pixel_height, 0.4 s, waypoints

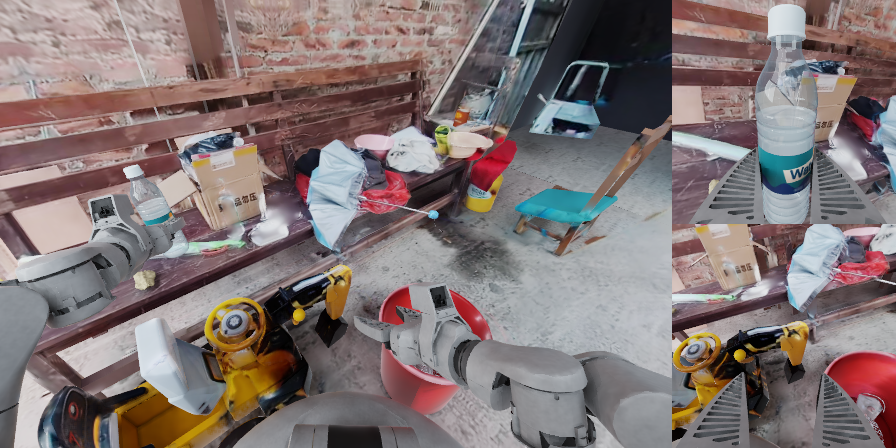R 95 513 354, -36 62 70, 93 14 35, 95. L -413 393 524, -24 40 89, 94 -13 31, 67. Base. Camera 1059, 0 59 80, 100 0 0

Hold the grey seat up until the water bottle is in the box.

R379317546500500500501 L099272646486487480460 B500500500
